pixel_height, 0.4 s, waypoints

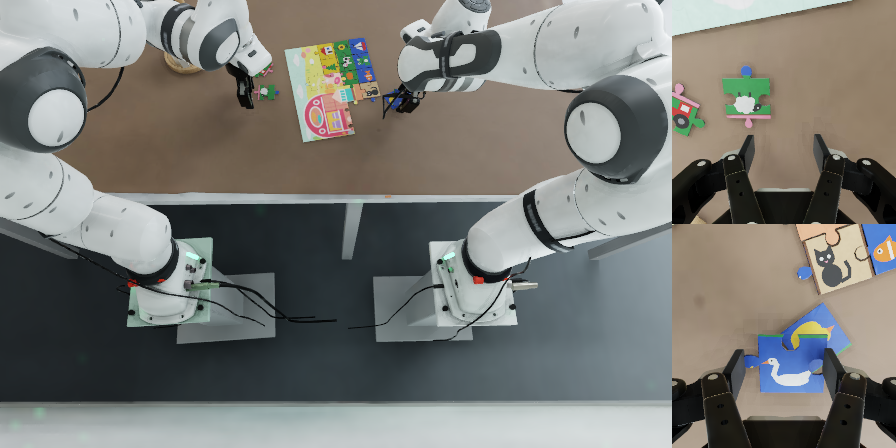R 187 870 662, -23 97 8, 14 -5 99, 62. L -222 876 673, -2 100 0, 4 0 -100, 62. Camera 913, 1 94 33, 100 -1 0

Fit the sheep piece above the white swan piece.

R393098039498474502490 L251093047501499497499
